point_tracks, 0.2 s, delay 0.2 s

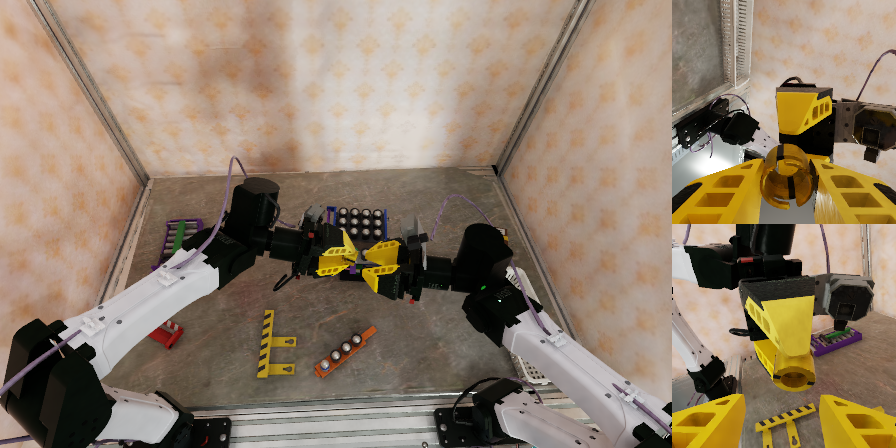R 61 71 627, -98 -10 15, 18 -58 80, 43. L 17 56 635, 96 20 19, 27 -74 -61, 27. Camera 833, 2 -62 -78
0: (441.0, 273.1, 0.610)
1: (368.7, 277.0, 0.602)
2: (372.4, 253.2, 0.652)
10: (278.6, 242.8, 0.612)
11: (349.8, 246.0, 0.621)
12: (342.0, 264.3, 0.650)

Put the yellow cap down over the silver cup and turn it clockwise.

0: (436.6, 270.9, 0.611)
1: (364.1, 272.4, 0.606)
2: (369.4, 248.7, 0.656)
10: (278.6, 243.0, 0.612)
11: (347.4, 251.7, 0.629)
12: (344.1, 259.4, 0.642)
